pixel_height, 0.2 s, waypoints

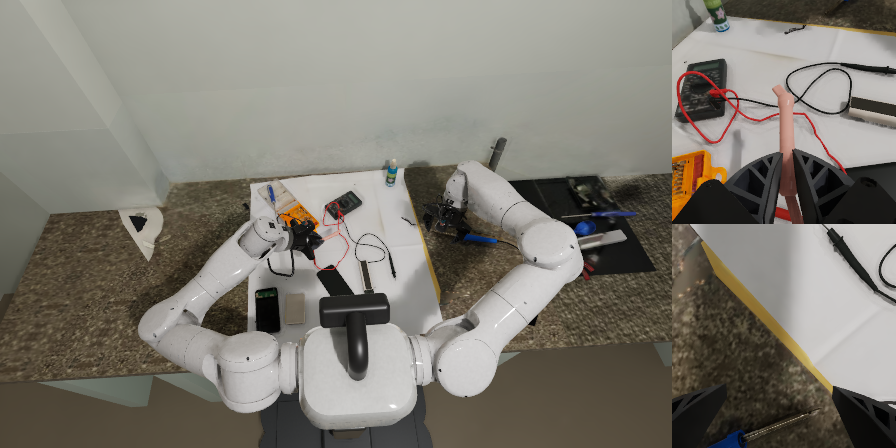R 334 1016 624, -7 99 -9, -80 0 60, 77. L -60 1032 611, 61 70 38, 46 8 -89, 14. Camera 1138, -1 84 55, 100 1 0

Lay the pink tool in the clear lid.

R441234122500500500501 L309230115501471500486
